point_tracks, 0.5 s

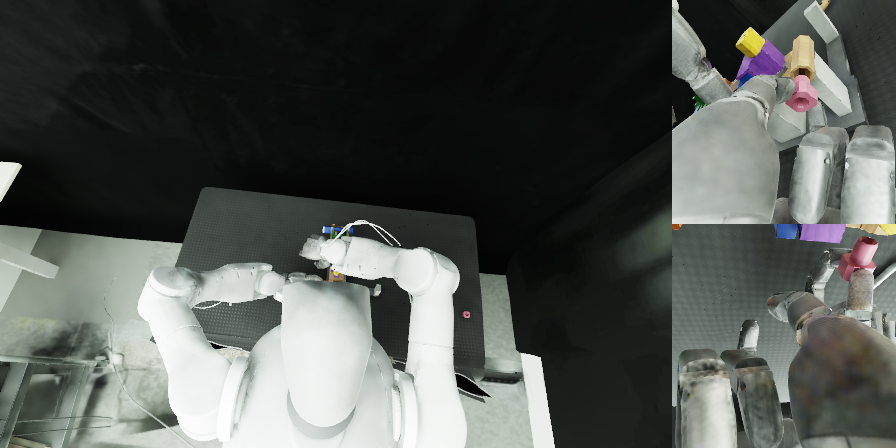R -83 132 1183, -4 39 92, 72 65 -24, 19, tips -41 -83 194, -37 -107 193, -21 -77 97, -3 -80 91, 17 -87 79. L -55 208 1172, 100 8 0, -4 47 88, 19, tips -43 86 192, -41 113 193, -20 80 100, 0 82 92, 19 85 84. Camera 1242, 2 -43 -90
0: (312.3, 250.1, 1.073)
1: (309.4, 256.8, 1.188)
2: (316.9, 264.0, 1.179)
3: (-0.041, -0.083, 0.194)
4: (-0.037, -0.107, 0.193)
5: (-0.021, -0.077, 0.097)
6: (-0.003, -0.080, 0.091)
7: (0.017, -0.087, 0.079)
10: (287.6, 279.1, 1.171)
11: (320.8, 283.5, 1.189)
12: (320.8, 280.1, 1.154)
13: (-0.043, 0.086, 0.192)
14: (-0.041, 0.113, 0.193)
15: (-0.020, 0.080, 0.100)
16: (0.000, 0.082, 0.092)
17: (0.019, 0.085, 0.084)

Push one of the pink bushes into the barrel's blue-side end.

0: (312.3, 250.1, 1.073)
1: (309.2, 256.7, 1.188)
2: (317.1, 264.2, 1.178)
3: (-0.040, -0.083, 0.194)
10: (288.9, 279.3, 1.170)
11: (322.2, 282.8, 1.181)
12: (322.3, 281.1, 1.163)
